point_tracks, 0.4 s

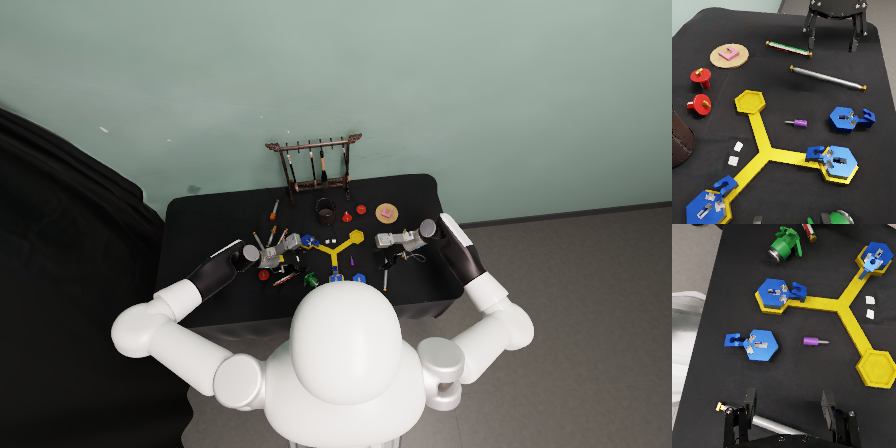R 164 128 1202, -62 43 66, -18 -89 41, 63. L -121 139 1218, 69 11 72, 30 86 -42, 56. Camera 1267, -2 -44 -90
0: (403.6, 245.8, 1.123)
1: (382.1, 268.5, 1.185)
2: (376.9, 247.9, 1.219)
10: (278.7, 259.6, 1.132)
11: (307.0, 269.6, 1.203)
12: (301.8, 251.6, 1.234)

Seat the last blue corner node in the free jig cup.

0: (396.4, 246.9, 1.144)
1: (379.4, 272.5, 1.201)
2: (370.3, 252.8, 1.235)
10: (263.6, 259.5, 1.117)
11: (293.6, 264.5, 1.196)
12: (284.8, 248.2, 1.225)
